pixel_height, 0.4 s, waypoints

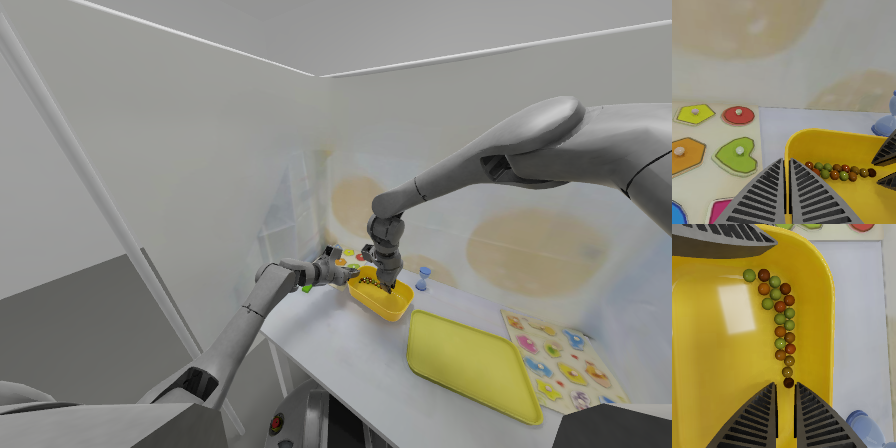R 210 558 532, 23 94 25, 64 -34 69, 18. L 87 538 604, 66 49 57, 71 -17 -68, 4. Base. Camera 592, 0 46 89, 100 0 0

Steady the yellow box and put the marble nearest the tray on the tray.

R390290024500500500499 L357272054500500500496 B500500500
